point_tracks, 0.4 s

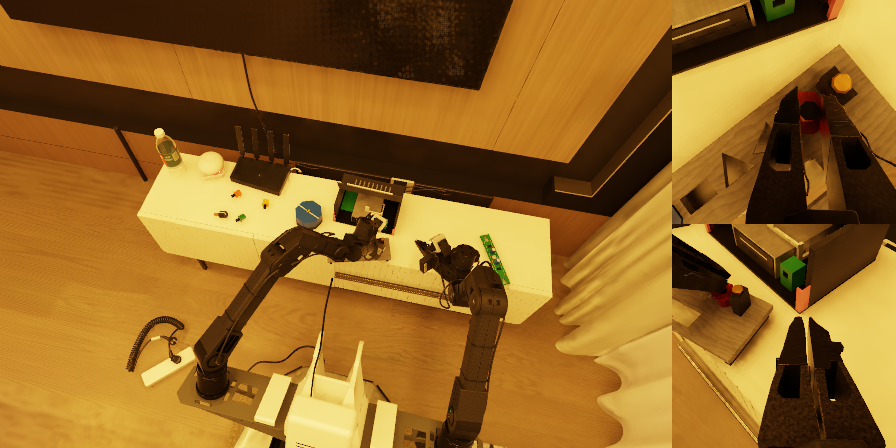R 259 63 1351, -52 -53 67, 84 -46 28, 0. L 129 52 1429, 42 -15 89, 80 53 -29, 9. Camera 1320, 1 -51 -86
0: (446.3, 267.8, 1.270)
1: (417.1, 246.0, 1.348)
2: (422.2, 243.0, 1.353)
10: (362.1, 247.3, 1.321)
11: (379.2, 242.4, 1.424)
12: (371.8, 237.6, 1.433)

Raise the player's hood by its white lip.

0: (446.3, 267.7, 1.270)
1: (417.2, 245.9, 1.348)
2: (422.3, 242.9, 1.353)
10: (361.8, 249.5, 1.332)
11: (377.8, 243.5, 1.436)
12: (372.8, 240.2, 1.442)
